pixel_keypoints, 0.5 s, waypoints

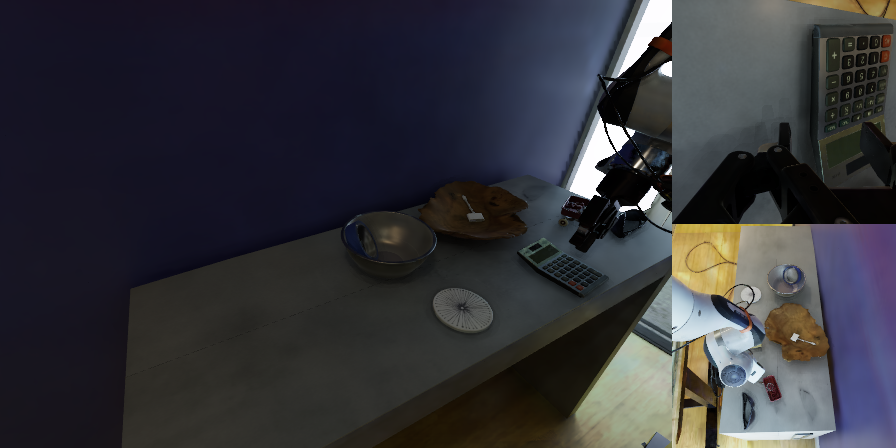R 522 44 700, -49 85 19, -71 -26 -65, 55. Camera 458, -1 -85 -53

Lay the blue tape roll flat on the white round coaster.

R777388373749476411734476426
